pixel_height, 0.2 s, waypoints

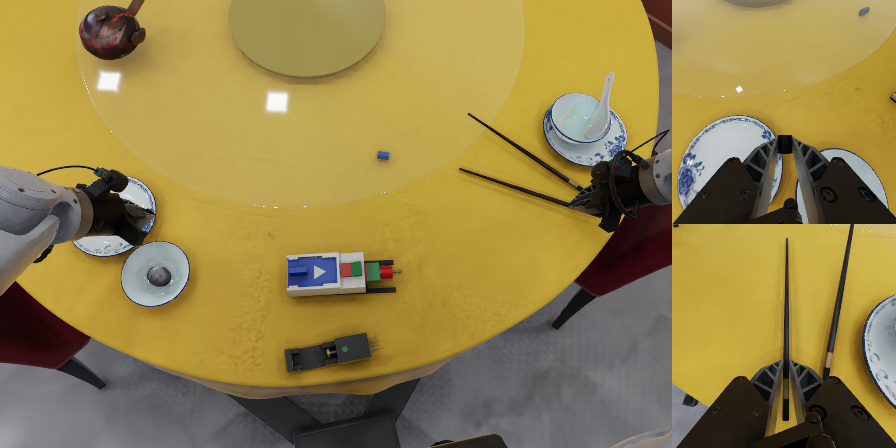R 437 828 378, -39 91 17, 39 0 92, 5. L -328 783 334, 29 88 38, 80 -1 -59, 17. Camera 856, 0 93 38, 100 0 0

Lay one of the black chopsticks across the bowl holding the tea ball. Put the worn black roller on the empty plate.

R574205027500500500495 L118213058500490501486
